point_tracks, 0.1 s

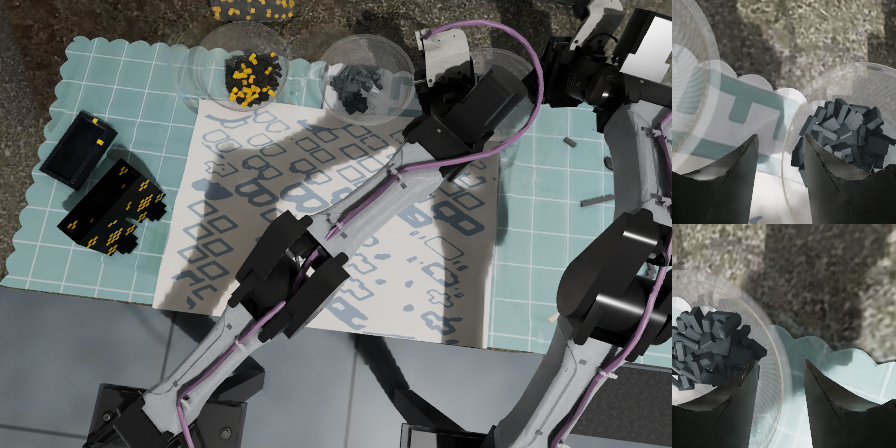R 330 -236 790, -26 -53 81, 96 -10 24, 34. L 179 -217 782, 1 -73 69, 95 -21 -23, 33. Camera 771, 0 -23 -97
0: (583.3, 105.7, 0.692)
1: (520.3, 82.5, 0.783)
2: (548.2, 81.8, 0.796)
10: (456.2, 136.1, 0.700)
11: (460.5, 88.0, 0.776)
12: (428.1, 96.7, 0.789)

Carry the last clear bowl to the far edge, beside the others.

0: (584.9, 104.4, 0.689)
1: (521.5, 81.0, 0.779)
2: (549.5, 80.1, 0.793)
10: (456.9, 135.1, 0.697)
11: (461.4, 86.6, 0.772)
12: (428.6, 95.5, 0.785)
